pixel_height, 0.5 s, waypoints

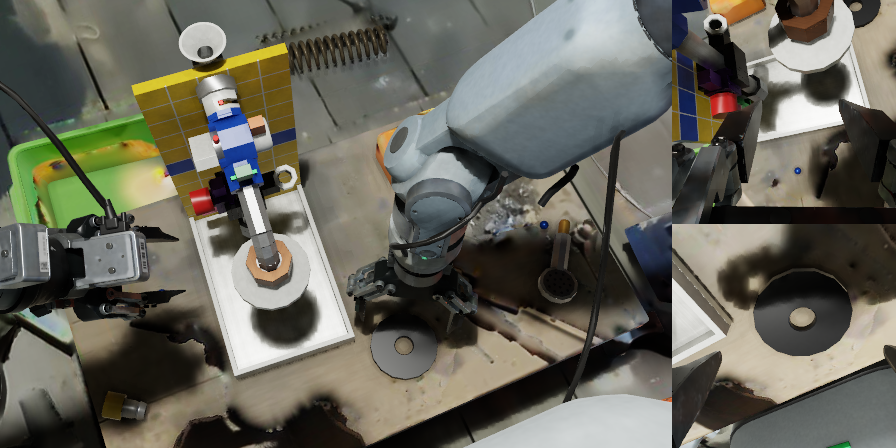R 83 920 247, -4 97 -26, 99 0 -15, 101. L -162 737 259, 55 78 30, 15 26 -95, 50. Camera 984, 0 92 38, 100 0 0

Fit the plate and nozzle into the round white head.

R408328047499502500499 L134357121480513560501
